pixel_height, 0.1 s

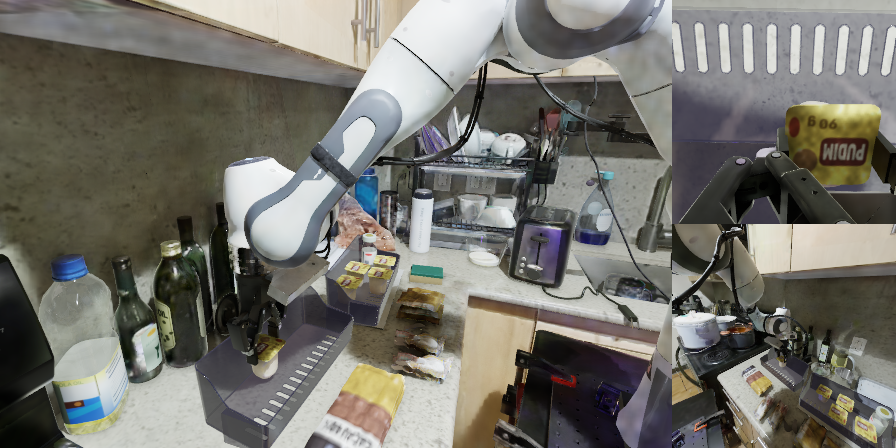R -131 420 548, 1 100 0, -44 1 -90, 60. Camera 487, 0 31 95, 100 -1 0

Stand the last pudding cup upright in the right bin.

R275310154499500499460
